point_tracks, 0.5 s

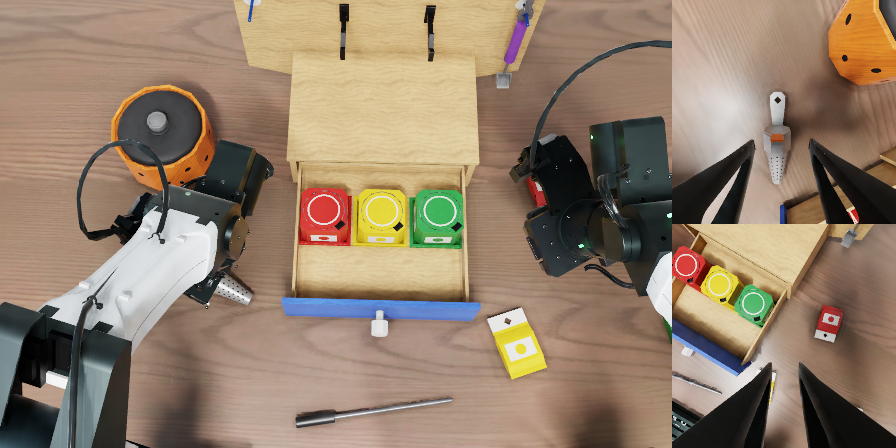R 233 2 808, -20 -2 98, 88 -45 17, 27. L -175 44 893, -29 15 94, 45 -85 27, 57. Camera 915, -2 -35 -94
0: (601.0, 229.0, 0.691)
1: (524.0, 235.3, 0.804)
2: (558.1, 216.7, 0.812)
10: (208.4, 247.6, 0.780)
11: (211.8, 232.6, 0.904)
12: (180.9, 285.6, 0.883)

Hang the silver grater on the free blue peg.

0: (601.1, 229.0, 0.691)
1: (524.3, 235.1, 0.804)
2: (557.8, 216.9, 0.812)
10: (209.1, 252.5, 0.790)
11: (215.0, 241.1, 0.915)
12: (183.1, 293.8, 0.891)
